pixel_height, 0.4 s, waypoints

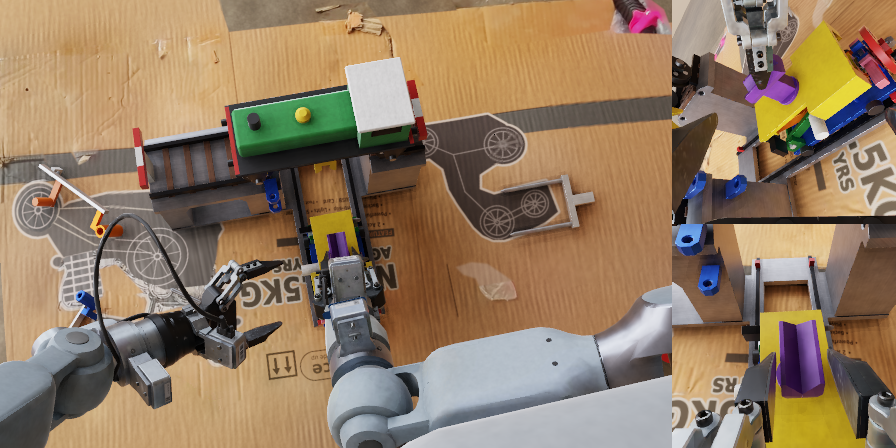R 6 1067 254, -10 65 75, 98 -5 18, 35. L -74 1057 198, 80 43 41, -4 73 -69, 101. Camera 1206, 0 96 27, 100 0 0

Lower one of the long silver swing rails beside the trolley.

R342269158500500500501 L282293149500500500499
